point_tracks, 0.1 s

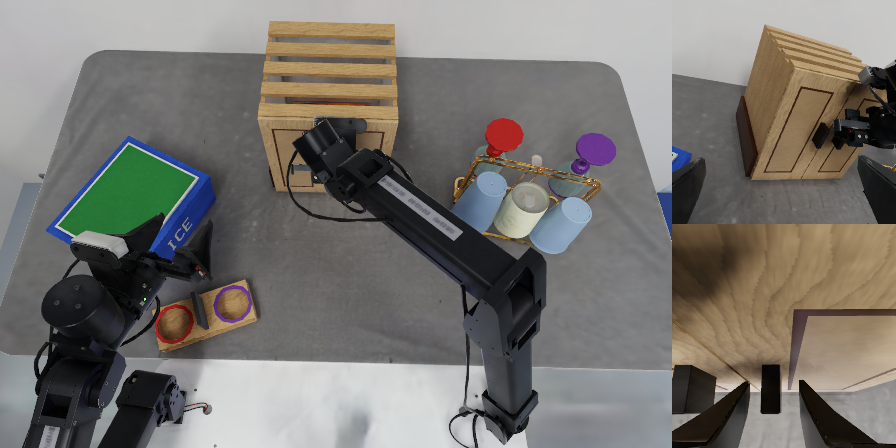R 10 -116 806, 1 -28 96, 100 3 0, 29. L -226 1 624, 36 -75 56, 90 12 -41, 90. Camera 855, 1 -40 -92
0: (341.2, 173.6, 0.691)
1: (328.4, 163.0, 0.806)
2: (354.2, 163.8, 0.806)
10: (132.1, 292.8, 0.557)
11: (212.2, 229.2, 0.602)
12: (155.6, 220.0, 0.647)

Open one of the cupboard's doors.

0: (340.5, 172.4, 0.703)
1: (329.9, 162.1, 0.819)
2: (352.4, 162.7, 0.818)
